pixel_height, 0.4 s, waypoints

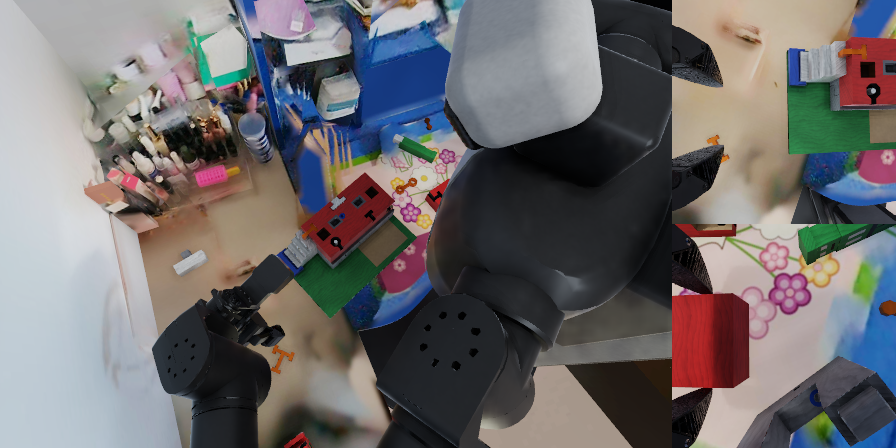R 382 987 523, 0 100 -1, 79 0 62, 89. L -135 850 119, 19 96 19, 67 1 -74, 59. Camera 1000, 0 94 34, 100 0 0

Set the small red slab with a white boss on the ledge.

R484166011501500500448 L267316150500500500501
